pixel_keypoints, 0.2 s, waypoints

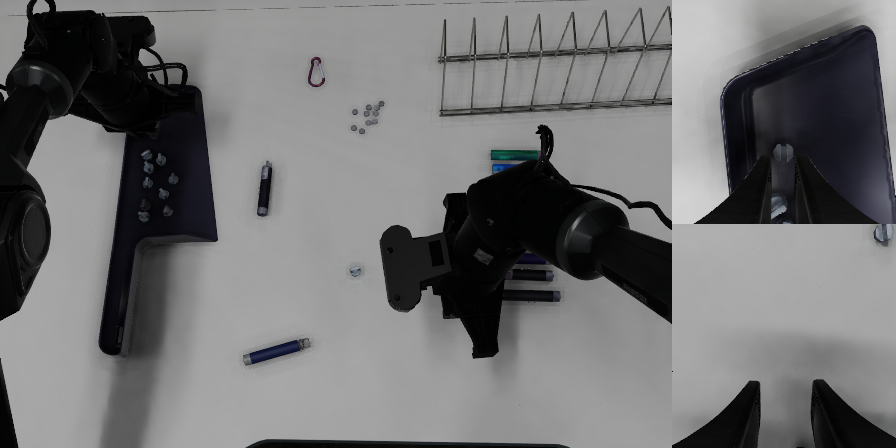R 120 77 836, -11 42 90, -11 -90 41, 27. L -233 -120 988, 9 25 96, 100 1 -9, 13. Camera 863, -8 -41 -91

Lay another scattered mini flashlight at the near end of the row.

R556572490549668492539598493 L270277479325340481286341482
